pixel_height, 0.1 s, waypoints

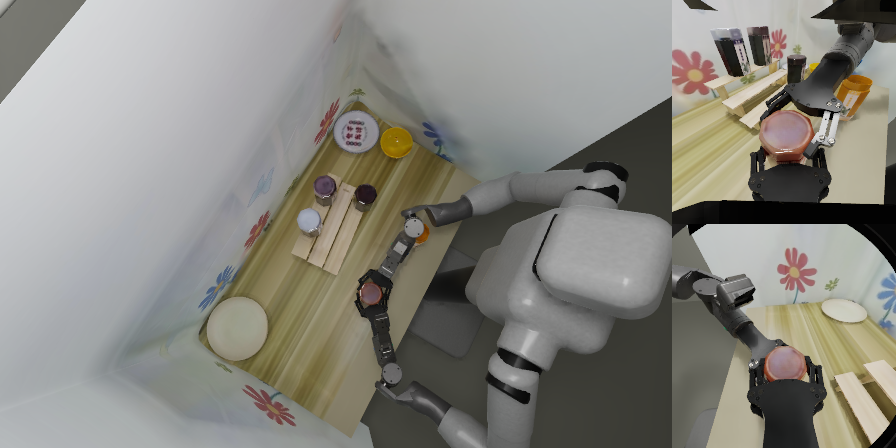R 109 1119 0, -50 37 -78, -84 1 54, 71. L 110 1166 1, -20 34 92, 98 -1 21, 70. Camera 1259, 0 98 20, 100 0 0

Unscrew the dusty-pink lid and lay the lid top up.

R369293141501485501459 L368294093500514501460
